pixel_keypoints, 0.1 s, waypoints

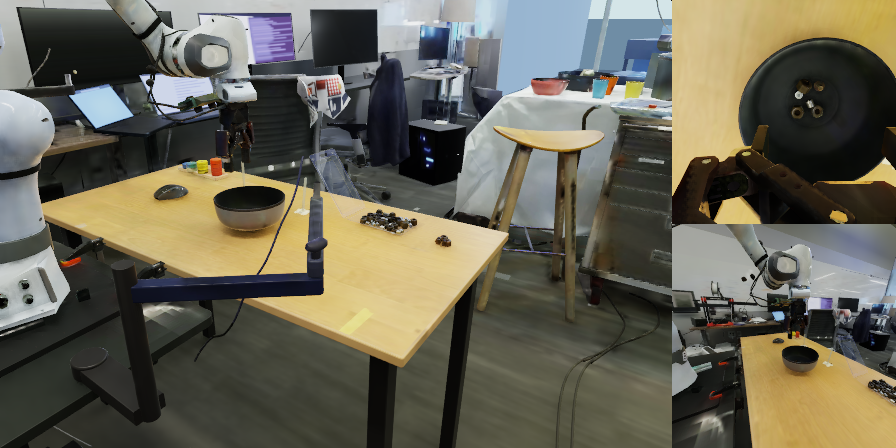R -244 -140 1211, -1 93 38, 29 -36 89, 83. Camera 501, 0 -92 -39

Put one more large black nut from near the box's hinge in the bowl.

done
